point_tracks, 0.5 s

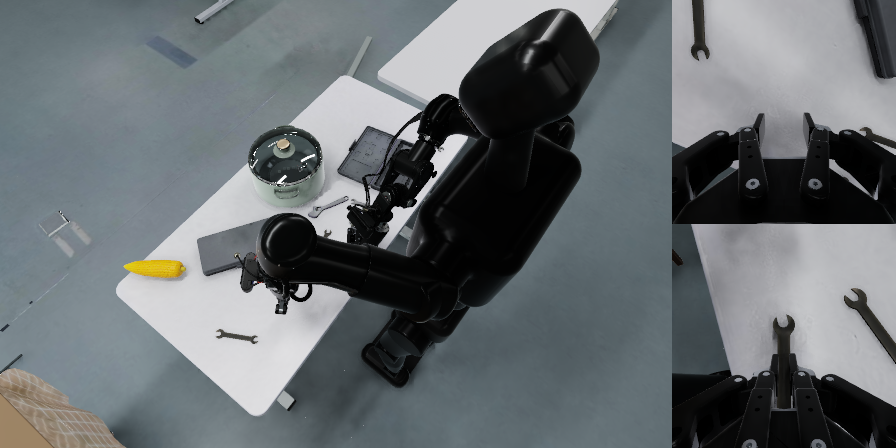R 48 110 1186, -42 69 59, -57 -71 43, 12. L -138 191 1071, -10 39 92, 9 -91 40, 43. Camera 1113, -1 -50 -86
0: (370.8, 233.4, 1.116)
1: (355.1, 264.5, 1.180)
2: (348.8, 256.5, 1.193)
10: (284.0, 283.1, 0.962)
11: (286.6, 283.1, 1.084)
12: (283.4, 306.0, 1.059)

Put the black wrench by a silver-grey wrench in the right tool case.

0: (370.7, 227.1, 1.089)
1: (353.2, 257.6, 1.156)
2: (349.2, 252.5, 1.164)
10: (283.9, 283.2, 0.962)
11: (286.6, 282.9, 1.084)
12: (283.3, 306.1, 1.059)
